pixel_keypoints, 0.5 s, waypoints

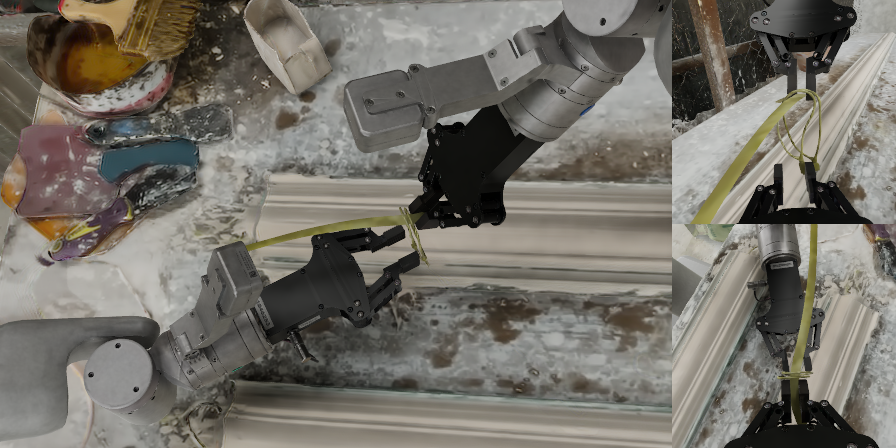R 74 -11 743, -43 51 74, -34 -86 39, 7. L 54 24 818, 89 -45 8, 44 81 -38, 21. Camera 866, -20 -33 -92

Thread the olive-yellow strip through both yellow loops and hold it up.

R678348500598497501587462499 L459636498593576497568511500
